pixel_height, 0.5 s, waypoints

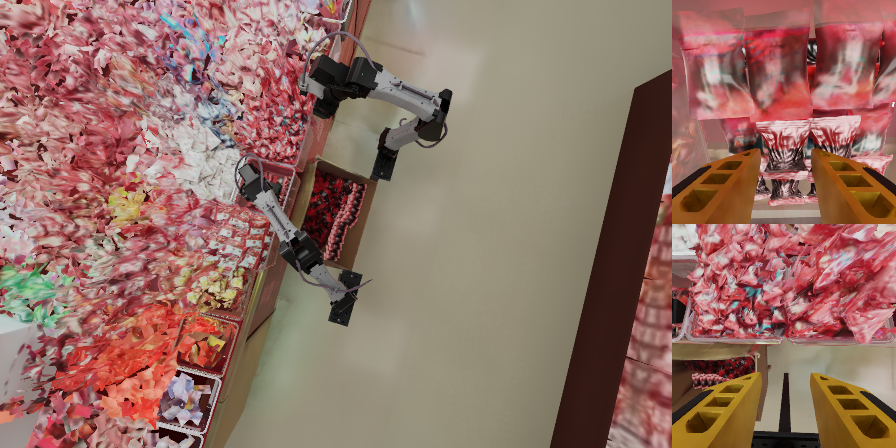R -54 921 451, -47 87 13, 26 0 96, 40. L -248 1145 181, -3 100 3, 31 -2 95, 40. Camera 1182, 0 100 7, 100 0 0

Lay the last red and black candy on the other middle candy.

R319104260500500500499 L270196078505500503499
